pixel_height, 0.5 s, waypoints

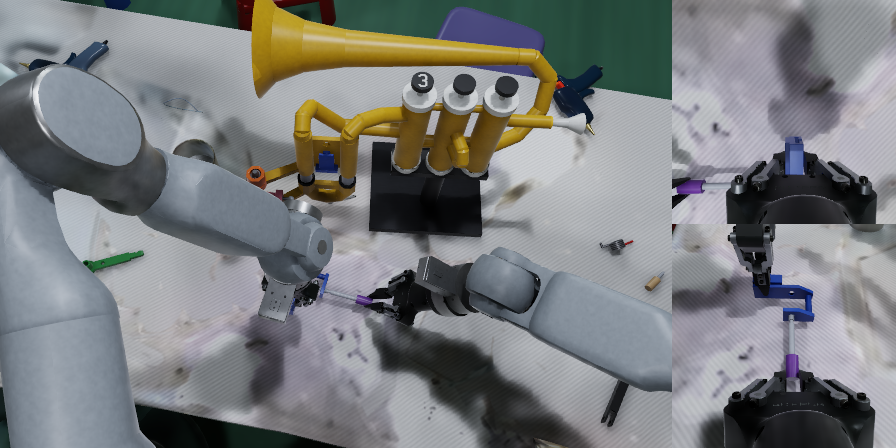R 61 1014 311, -59 79 17, 26 -1 97, 15. L -82 1003 307, -7 100 3, -96 -8 27, 21. Camera 1046, 0 91 42, 100 0 0

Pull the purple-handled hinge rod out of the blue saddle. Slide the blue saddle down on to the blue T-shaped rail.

R377305028498500496485 L284300044500500500479
